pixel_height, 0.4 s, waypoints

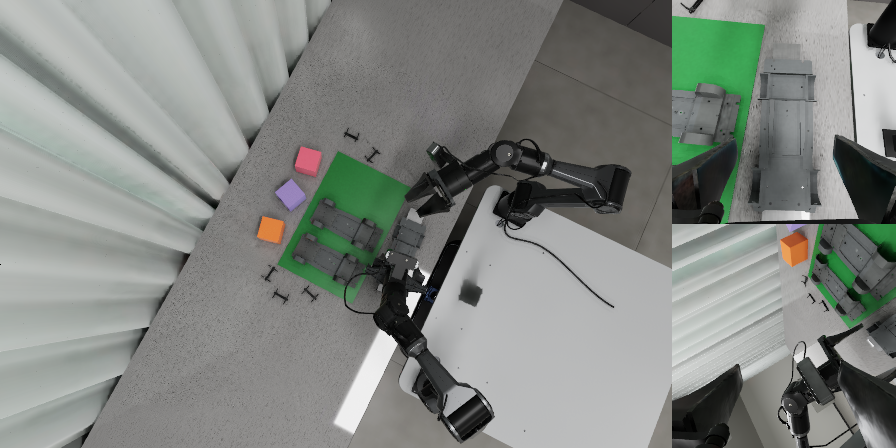R 197 1090 209, -83 30 -47, 45 87 -23, 88. L 176 1253 81, 22 80 56, 93 0 -36, 88. Camera 1327, 1 99 15, 100 -1 0

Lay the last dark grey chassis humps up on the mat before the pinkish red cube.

R416205237500500500500 L399261036501503499501
